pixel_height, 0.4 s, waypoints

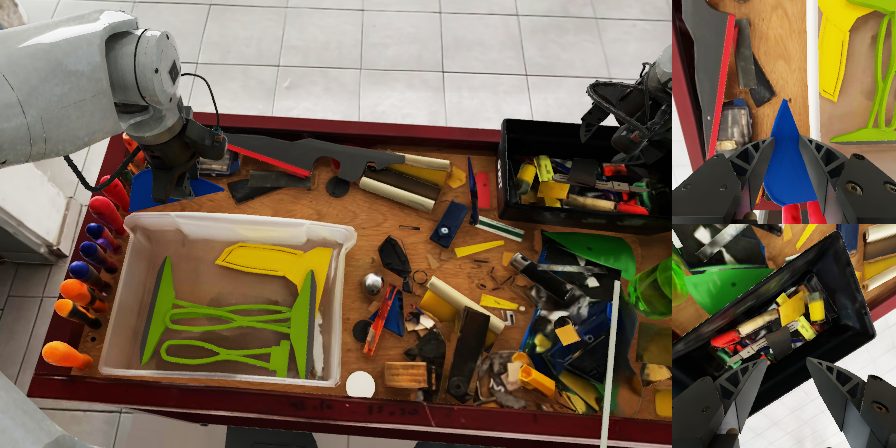R 408 618 428, -4 99 12, -78 -11 61, 51. L -224 652 373, 0 100 1, -11 1 -99, 38. Camera 745, 0 90 43, 100 0 0

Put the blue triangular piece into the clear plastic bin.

R607142127500500500501 L234267080512517501493
